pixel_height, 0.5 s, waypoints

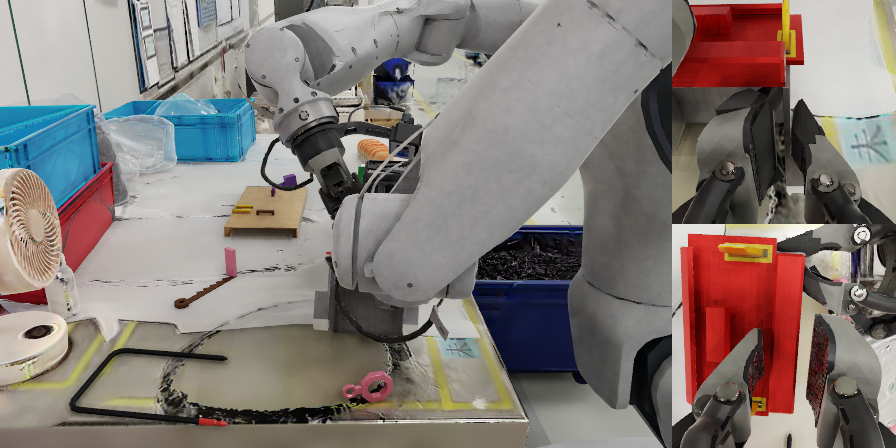R 36 279 631, 44 74 -50, -8 -53 -85, 24. L 80 321 600, 11 57 81, 99 0 -13, 3. Camera 400, 0 38 93, 100 0 0

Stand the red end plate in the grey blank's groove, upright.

R361224139500499500502 L406285080500500500497
